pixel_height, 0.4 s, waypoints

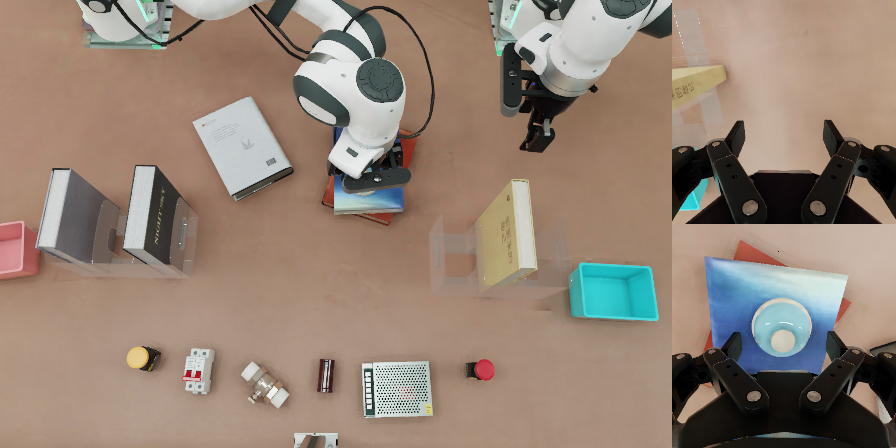R 57 955 422, -1 100 1, -99 -1 -14, 88. L 361 838 463, 0 100 0, 10 0 99, 78. Camera 1045, 0 95 31, 100 0 0

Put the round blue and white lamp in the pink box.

R364178076499500499500 L525130207500500500501
